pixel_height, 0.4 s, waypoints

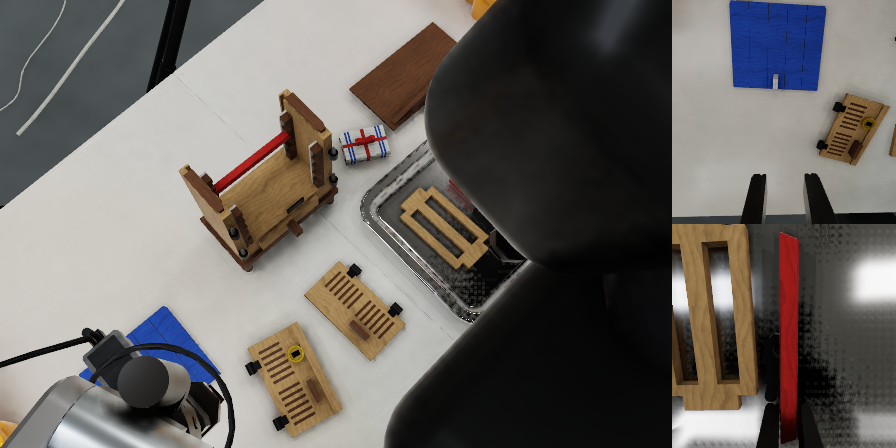R 253 856 303, -12 98 17, 74 -3 67, 10. L -174 697 24, -19 96 22, 70 -2 71, 24. Camera 884, 0 94 34, 100 0 0

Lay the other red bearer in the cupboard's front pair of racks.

R503201094524482512490 L234351216483544486499
